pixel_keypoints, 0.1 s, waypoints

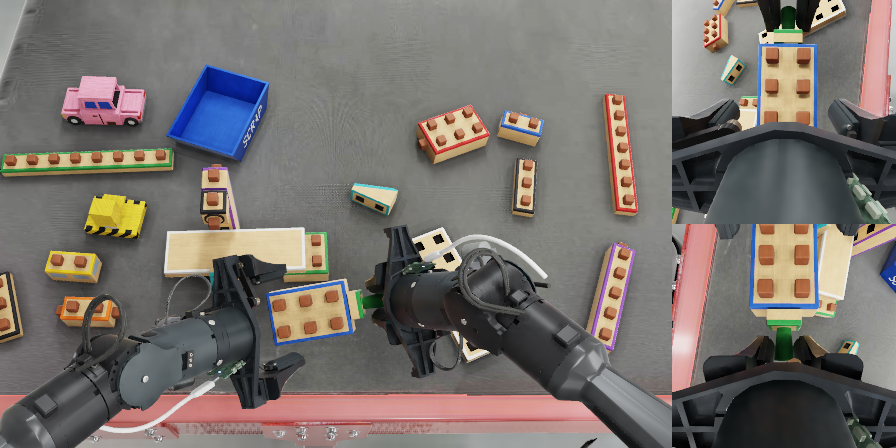R 54 91 754, -37 11 92, -18 -98 4, 17. L -63 109 742, 58 -10 81, 20 98 -2, 86. Camera 840, 3 -46 -88

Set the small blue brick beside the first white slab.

R596613500547626501544602500 L379678515459705516443574514
